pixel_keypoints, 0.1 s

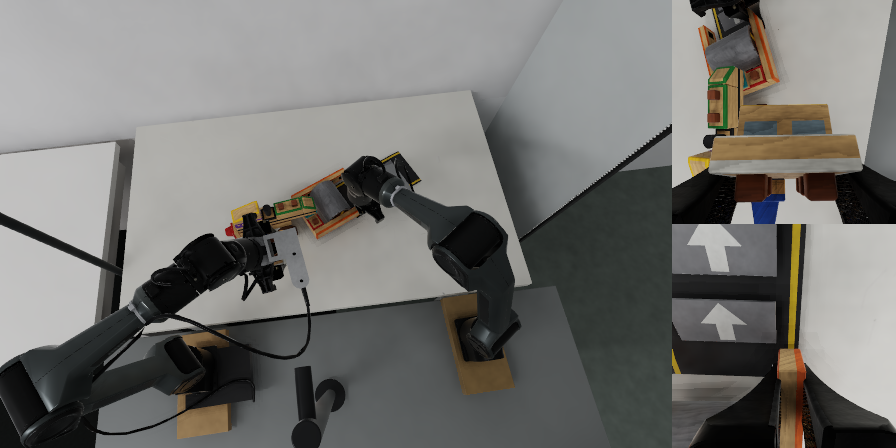R 65 -41 956, 0 35 93, 54 79 -30, 15. L -122 52 735, 25 0 97, 27 96 -7, 63. Camera 908, -2 -37 -93

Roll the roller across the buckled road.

R529445500523472498527480502 L410543501440551505435519499
